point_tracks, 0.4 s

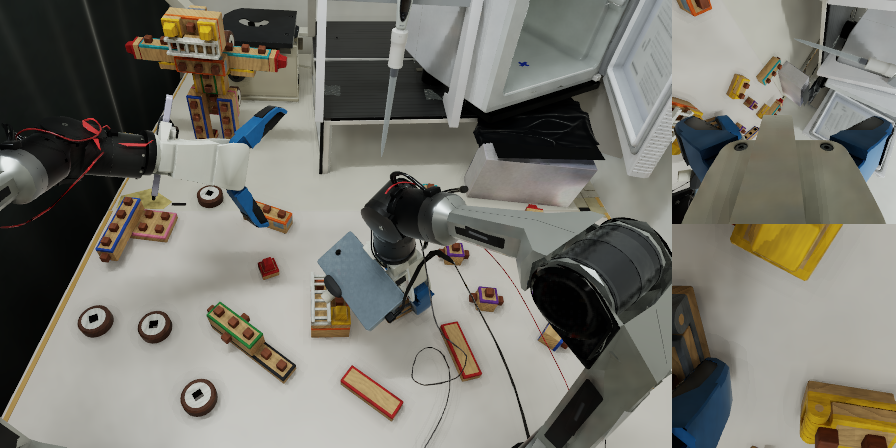R 129 128 809, 17 55 82, -52 -65 55, 31. L -88 -85 720, 78 0 62, 19 -95 -23, 47. Camera 705, 5 -66 -75
0: (406.7, 264.6, 0.710)
1: (419.3, 308.6, 0.795)
2: (401.2, 286.7, 0.823)
10: (205.0, 162.4, 0.645)
11: (282.8, 147.3, 0.712)
12: (276.0, 189.7, 0.728)

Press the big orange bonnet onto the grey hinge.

0: (407.1, 256.8, 0.693)
1: (423.0, 306.1, 0.773)
2: (398.3, 276.9, 0.810)
10: (205.0, 162.5, 0.645)
11: (282.8, 147.0, 0.712)
12: (276.0, 189.9, 0.728)
